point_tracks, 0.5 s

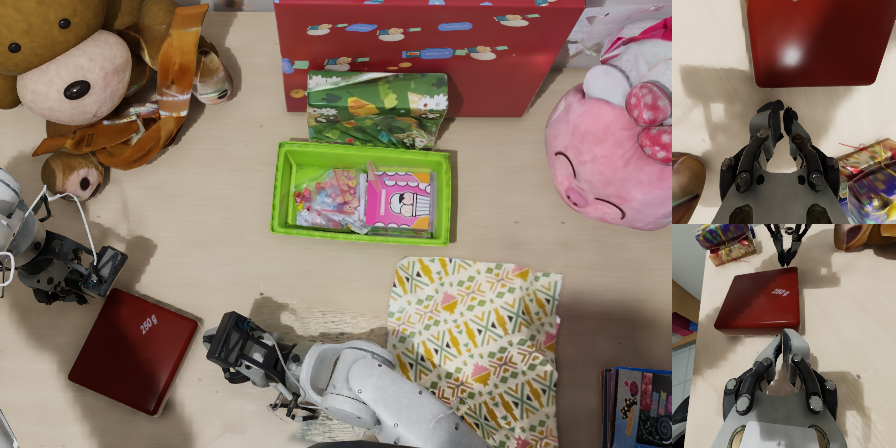R -186 174 1184, -90 -16 41, 33 -86 39, 0. L -380 105 1213, 29 52 80, -38 83 -40, 0. Camera 1230, 0 -25 -97
0: (279.9, 362.4, 1.135)
1: (205.6, 349.6, 1.180)
2: (211.0, 337.1, 1.188)
10: (34.4, 255.1, 1.117)
11: (78.0, 300.2, 1.209)
12: (84.8, 288.6, 1.217)

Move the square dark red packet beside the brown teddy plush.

0: (265.6, 358.9, 1.148)
1: (192.8, 346.5, 1.194)
2: (198.3, 334.1, 1.202)
10: (51.4, 263.9, 1.127)
11: (93.3, 307.8, 1.220)
12: (100.0, 296.2, 1.228)
